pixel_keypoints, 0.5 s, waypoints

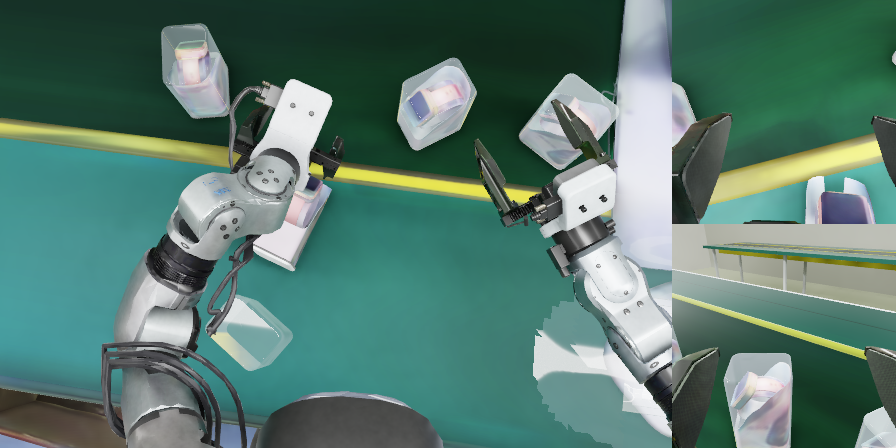R 183 -93 692, -45 -88 15, 89 -45 5, 81. L -38 -113 812, 21 -53 82, 91 41 3, 80. Camera 874, -4 -15 -99

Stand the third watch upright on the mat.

R744520498635397500729326499 L447442498524408493445353509
